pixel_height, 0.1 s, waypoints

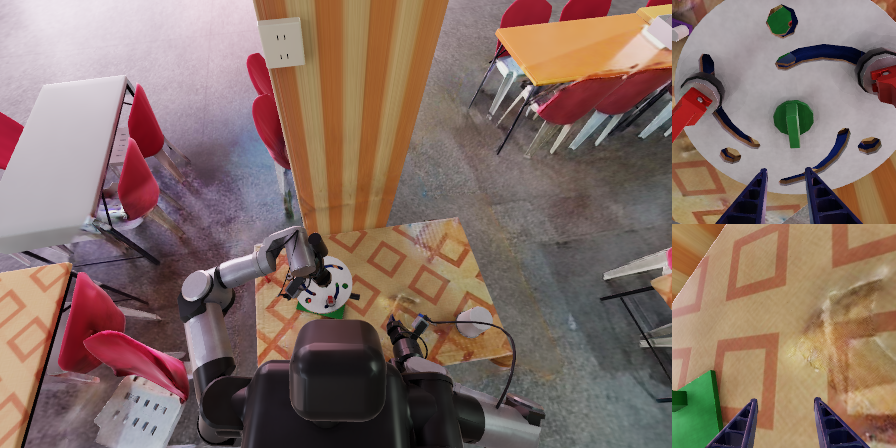R 203 1170 232, 1 64 77, 73 53 -44, 37. L -69 999 337, 12 99 3, -71 6 70, 26. Camera 1314, -2 88 48, 100 2 0

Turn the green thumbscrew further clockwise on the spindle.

R400319137492513506501 L322278292495492510501
